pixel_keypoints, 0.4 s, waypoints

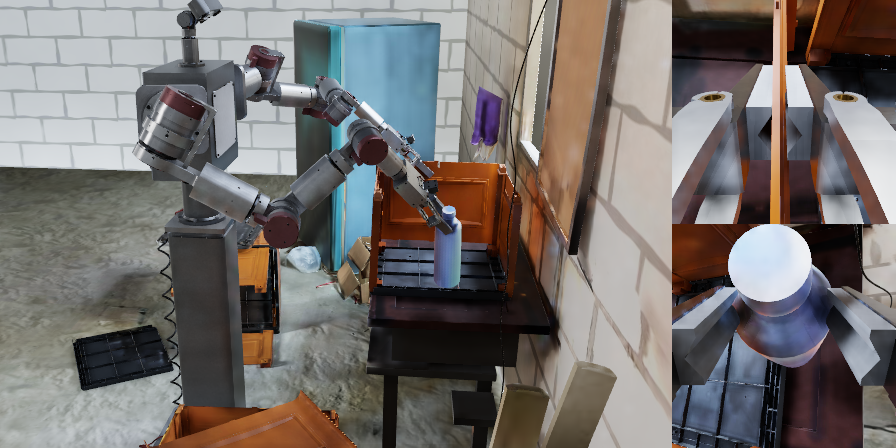R 274 -7 1713, 63 56 54, -1 70 -71, 49. L 300 -169 2222, 74 67 10, -11 26 -96, 5. Camera 851, 0 -94 -34

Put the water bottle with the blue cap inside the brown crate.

R582433579601465575604476592 L565385500592424502592421498
